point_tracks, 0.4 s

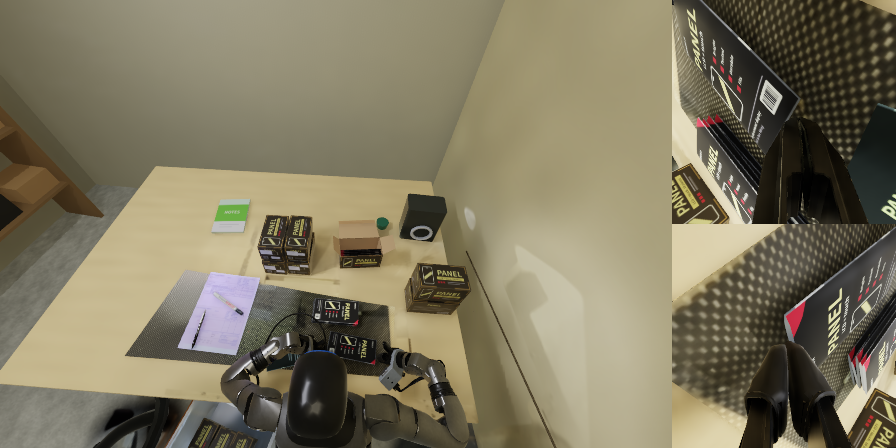R 146 460 946, -58 31 76, -64 -75 -18, 0. L -43 436 959, 60 43 68, -75 60 28, 0. Camera 1042, 2 -64 -77
0: (405.2, 360.1, 0.855)
1: (380.2, 359.7, 0.948)
2: (376.7, 355.9, 0.944)
10: (300.0, 344.3, 0.878)
11: (321.6, 350.2, 0.962)
12: (325.8, 347.5, 0.956)

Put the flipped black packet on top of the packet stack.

0: (405.1, 358.6, 0.867)
1: (378.8, 361.3, 0.951)
2: (375.6, 356.9, 0.949)
10: (300.4, 346.0, 0.885)
11: (322.9, 354.5, 0.961)
12: (326.8, 351.0, 0.957)
